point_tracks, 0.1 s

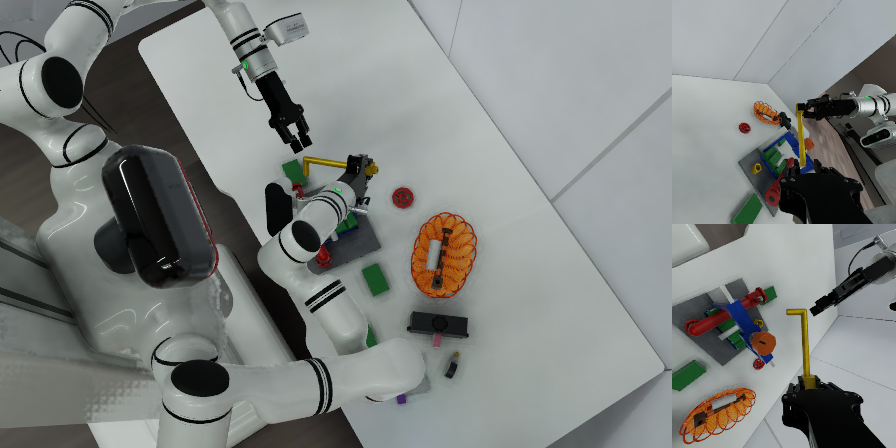R 54 -98 1193, 36 -40 84, -1 -90 -43, 21. L -67 -153 1241, 47 87 17, -44 40 -81, 29. Camera 1347, -1 -27 -96
0: (342.9, 193.6, 1.092)
1: (366.0, 179.9, 1.202)
2: (366.2, 158.6, 1.185)
10: (269.4, 84.2, 1.220)
11: (294.0, 146.1, 1.221)
12: (306.6, 138.3, 1.260)

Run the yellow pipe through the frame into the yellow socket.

0: (343.9, 193.3, 1.091)
1: (367.2, 174.2, 1.196)
2: (367.3, 163.8, 1.188)
10: (269.3, 84.7, 1.220)
11: (293.8, 146.6, 1.221)
12: (306.3, 139.0, 1.260)
